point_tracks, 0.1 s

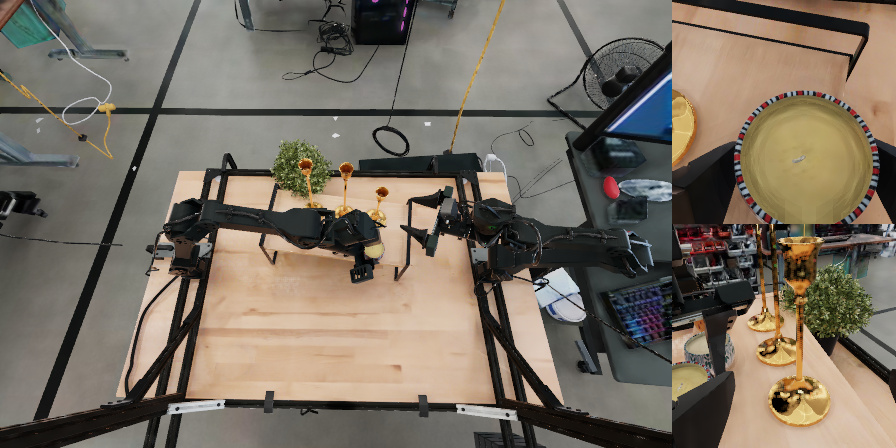R 189 -26 755, -89 -25 38, 40 -83 39, 79. L 98 70 782, 66 23 72, 13 91 -41, 62. Camera 928, 0 -42 -91
0: (459.3, 225.5, 0.709)
1: (404.0, 230.0, 0.735)
2: (415.7, 198.1, 0.774)
10: (343.9, 242.1, 0.696)
11: (375.8, 265.4, 0.765)
12: (370.2, 236.1, 0.799)

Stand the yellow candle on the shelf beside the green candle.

0: (459.3, 225.4, 0.709)
1: (404.0, 230.0, 0.735)
2: (415.7, 198.1, 0.774)
10: (347.7, 242.1, 0.699)
11: (378.5, 253.1, 0.780)
12: (373.6, 239.3, 0.796)
